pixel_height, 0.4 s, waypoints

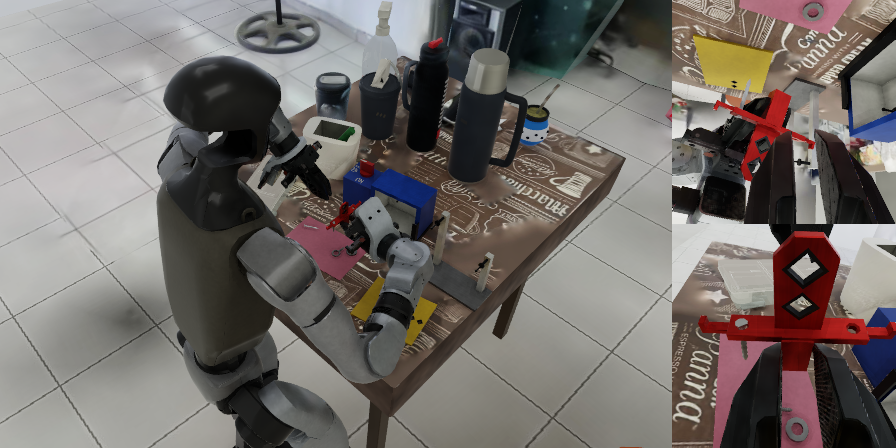R 19 746 746, -63 19 76, 74 -17 65, 14. L -22 711 786, 60 76 -26, 32 8 95, 11. Camera 864, 0 71 70, 100 0 0

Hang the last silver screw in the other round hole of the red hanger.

R341228107505495497486 L322198131504499510499
